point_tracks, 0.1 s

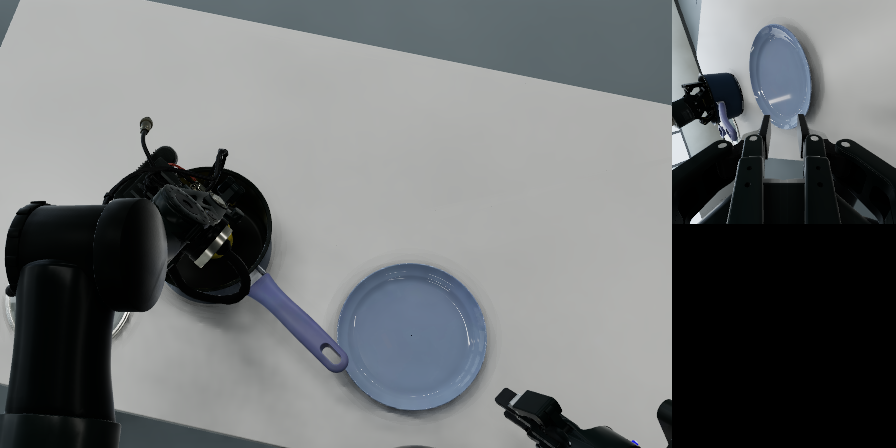R 206 213 1060, -55 -31 77, 44 68 58, 28. L -179 1 1205, -10 1 99, 70 -71 8, 54. Camera 1182, 0 -34 -94
0: (591.3, 458.2, 0.967)
1: (505.3, 394.4, 1.046)
2: (518.7, 417.4, 1.073)
10: (197.0, 223.7, 1.086)
11: (221.3, 205.1, 1.208)
12: (181.6, 245.1, 1.202)

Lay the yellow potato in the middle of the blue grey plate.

0: (591.0, 458.2, 0.967)
1: (505.0, 394.3, 1.045)
2: (518.5, 417.6, 1.074)
10: (193.2, 216.9, 1.033)
11: (208.1, 208.6, 1.153)
12: (189.3, 227.8, 1.151)
